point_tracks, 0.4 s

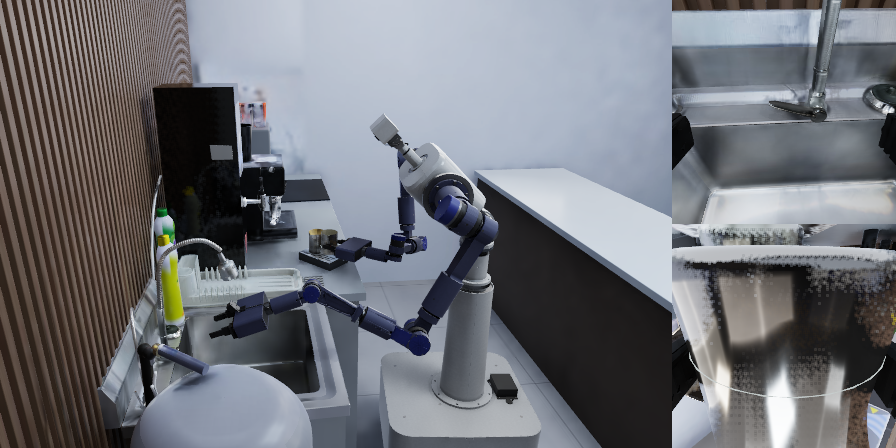R -20 81 2050, -86 -17 48, -51 27 -82, 68. L -337 288 1430, -95 32 2, -9 -35 93, 82. Base. Camera 873, 0 -94 -34
0: (357.1, 249.9, 1.993)
1: (336.5, 240.8, 2.086)
2: (325.3, 247.3, 2.014)
10: (256.8, 312.4, 1.427)
11: (218.9, 316.5, 1.477)
12: (214.4, 335.8, 1.382)
base: (0.000, 0.000, 0.000)

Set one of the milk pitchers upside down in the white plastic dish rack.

0: (356.7, 243.7, 1.968)
1: (332.1, 239.2, 2.042)
2: (326.9, 238.3, 2.000)
10: (256.8, 312.4, 1.427)
11: (218.9, 316.5, 1.477)
12: (214.4, 335.9, 1.382)
